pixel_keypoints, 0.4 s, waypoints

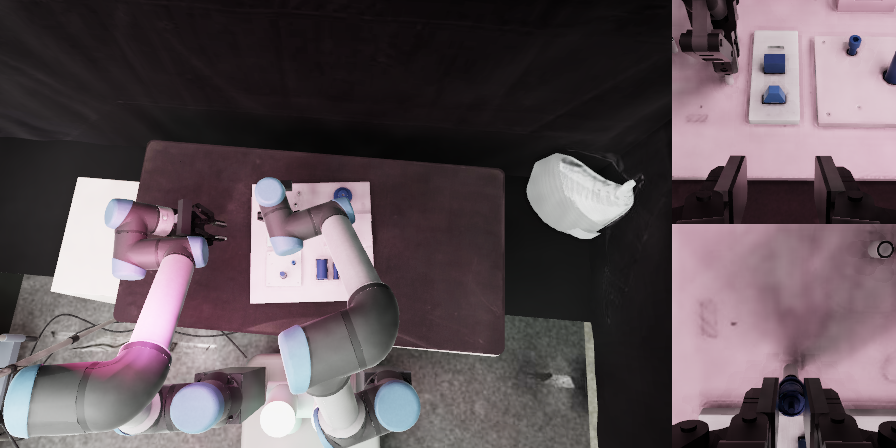R -168 -7 1437, -1 26 97, 100 -3 2, 11. L -331 21 1324, 70 17 69, 3 96 -26, 30. Camera 1445, 1 -26 -97

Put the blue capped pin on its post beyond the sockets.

R442481503443497503450497503 L346500500384526499385496501
